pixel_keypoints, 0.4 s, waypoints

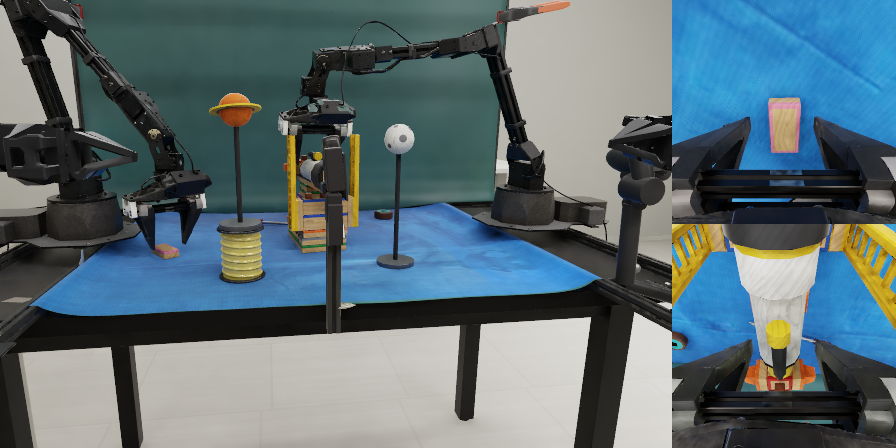R -52 -140 1017, -11 89 44, -94 5 -33, 56. L -333 35 930, 0 98 21, -73 15 -67, 55. Camera 274, 0 -98 -22

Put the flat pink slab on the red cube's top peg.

R480337514495417513459419513 L329448505314542502353531506
